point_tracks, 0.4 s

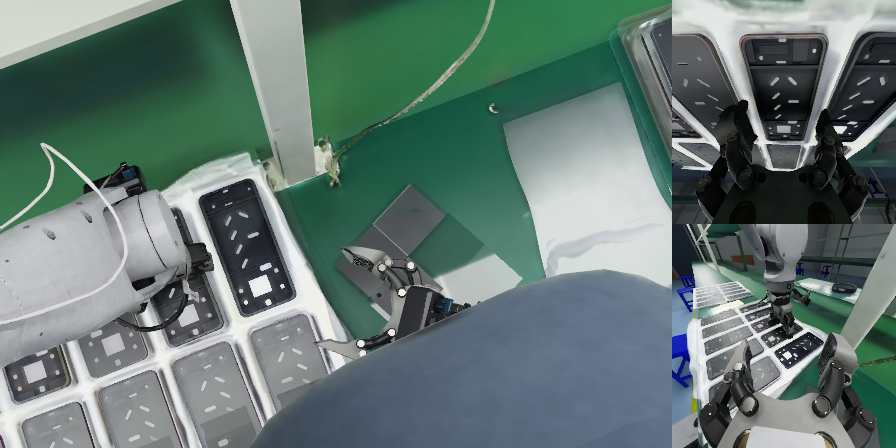R -6 76 901, -96 -27 5, 27 -95 17, 95. L -199 64 1045, 0 18 98, 92 -38 7, 85. Camera 1068, 0 -18 -98
0: (441.0, 326.9, 0.895)
1: (315.6, 349.2, 0.891)
2: (345.3, 244.0, 0.911)
10: (152.9, 262.8, 0.927)
11: (213.4, 259.8, 1.048)
12: (132.6, 292.7, 1.041)

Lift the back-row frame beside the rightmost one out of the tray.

0: (440.9, 327.0, 0.895)
1: (315.3, 349.8, 0.891)
2: (345.3, 243.5, 0.911)
10: (153.4, 264.3, 0.933)
11: (199.1, 267.3, 1.053)
12: (149.1, 287.2, 1.049)
